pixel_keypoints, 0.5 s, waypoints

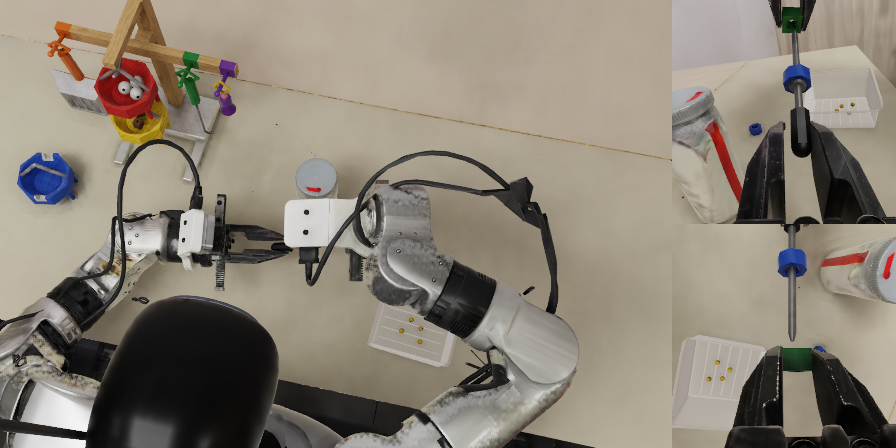R 25 20 895, -18 16 97, 2 -99 17, 15. L -67 27 951, 100 4 -2, -4 98 -17, 11. Camera 992, 0 -35 -94

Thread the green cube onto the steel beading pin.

R537502510513543510514517507 L343529499443547501444522499
